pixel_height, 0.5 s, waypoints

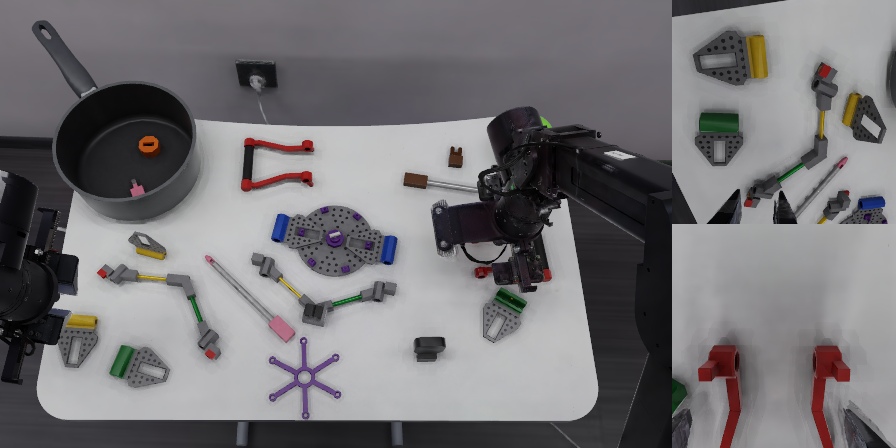R 232 803 339, 0 100 0, -7 0 100, 73. L -285 687 222, 4 98 21, 14 -21 97, 15. Camera 841, 1 91 42, 100 -2 0

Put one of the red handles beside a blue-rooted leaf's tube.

R495254015500500500501 L066302154500500500501
